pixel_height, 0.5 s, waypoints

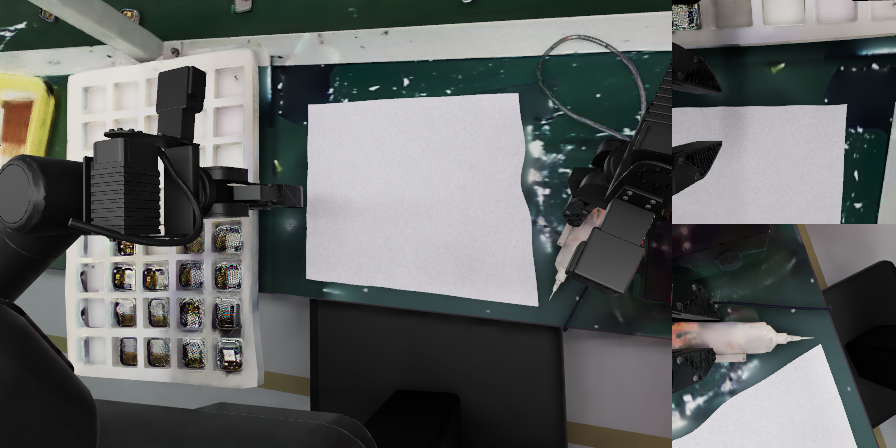R 86 698 52, -12 96 -24, -90 0 44, 27. L -286 630 88, 19 98 7, 98 -19 -1, 47. Camera 717, -32 95 8, 95 32 0

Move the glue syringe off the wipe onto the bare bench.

R589220019501500500522 L281199086500500500499
